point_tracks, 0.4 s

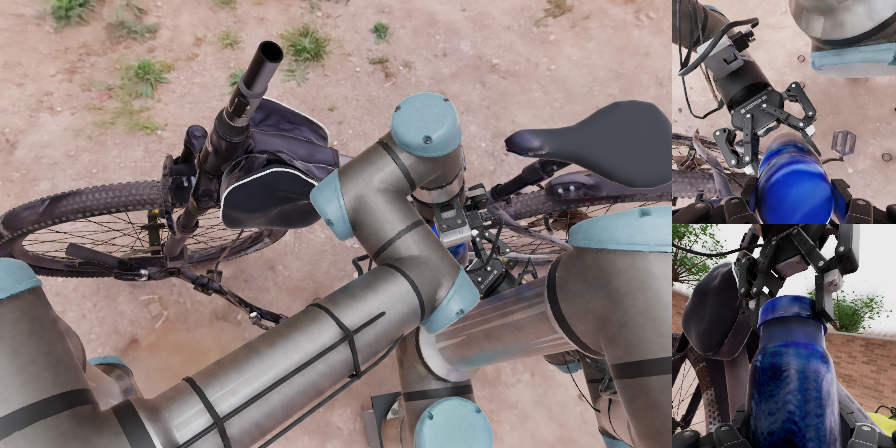R 204 32 880, -74 -67 5, 68 -73 8, 70. L 183 6 800, 27 39 88, -94 29 16, 63. Camera 1422, 8 -37 -93
0: (494.1, 285.3, 0.873)
1: (429.5, 259.2, 0.876)
2: (461.3, 223.7, 0.883)
10: (438.9, 196.6, 0.694)
11: (420.6, 234.6, 0.806)
12: (468.4, 220.5, 0.793)

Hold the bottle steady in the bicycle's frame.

0: (494.2, 285.3, 0.873)
1: (436.7, 251.2, 0.878)
2: (454.3, 231.5, 0.881)
10: (439.5, 198.4, 0.700)
11: (432.6, 232.6, 0.809)
12: (457.1, 225.4, 0.802)
